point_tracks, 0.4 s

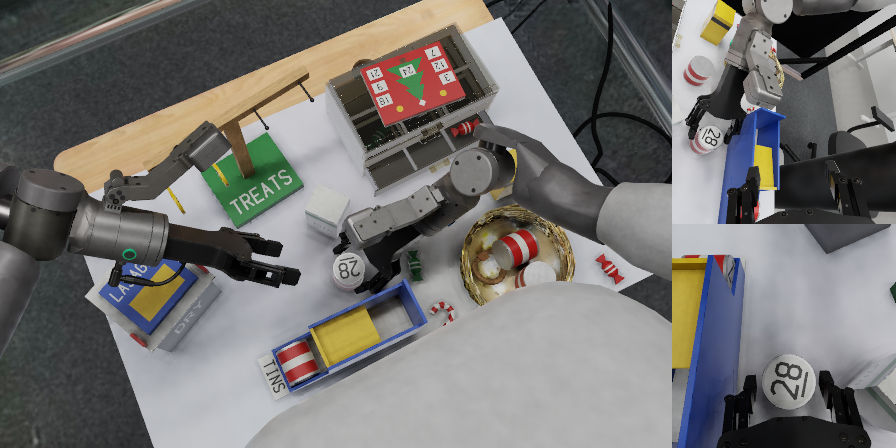R 24 65 983, -64 51 57, -47 -85 24, 60. L -64 43 764, 87 20 46, 36 40 -84, 62. Camera 1012, 0 -27 -96
0: (409.3, 226.4, 0.915)
1: (365.0, 291.5, 0.974)
2: (339.4, 244.6, 0.993)
10: (178.7, 242.5, 0.708)
11: (291.1, 278.4, 0.729)
12: (270.5, 246.3, 0.798)

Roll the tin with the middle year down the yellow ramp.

0: (405.5, 230.5, 0.926)
1: (361.6, 294.1, 0.984)
2: (336.8, 248.5, 1.003)
10: (178.6, 242.6, 0.708)
11: (291.1, 278.7, 0.728)
12: (270.2, 246.1, 0.799)
